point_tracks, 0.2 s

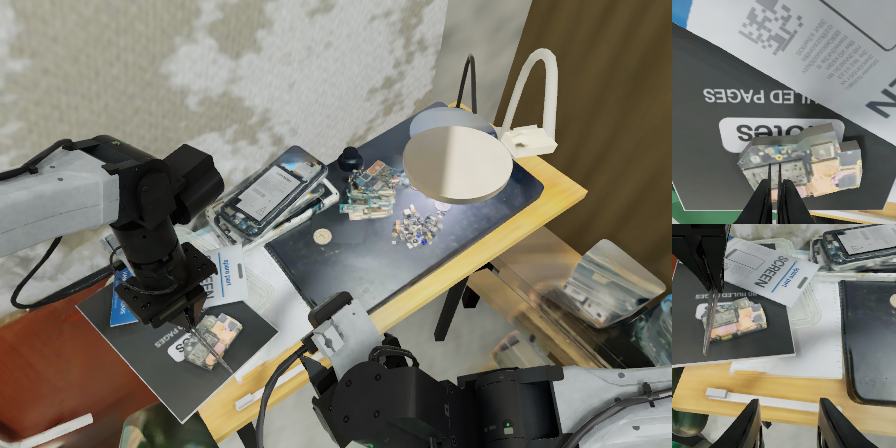R -19 145 546, -58 -20 79, 74 -53 41, 29. L -193 125 637, 6 72 69, 69 -53 49, 7. Camera 658, 0 -62 -78
0: (391.9, 408.7, 0.451)
1: (301.8, 370.1, 0.536)
2: (335.5, 341.3, 0.556)
10: (157.5, 258.6, 0.554)
11: (194.9, 314.7, 0.644)
12: (177.2, 327.8, 0.630)

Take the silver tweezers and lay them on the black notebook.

0: (409.7, 420.4, 0.449)
1: (318.5, 377.5, 0.536)
2: (352.9, 349.1, 0.556)
10: (123.0, 268.4, 0.548)
11: (165.6, 325.5, 0.635)
12: (152.2, 335.7, 0.626)
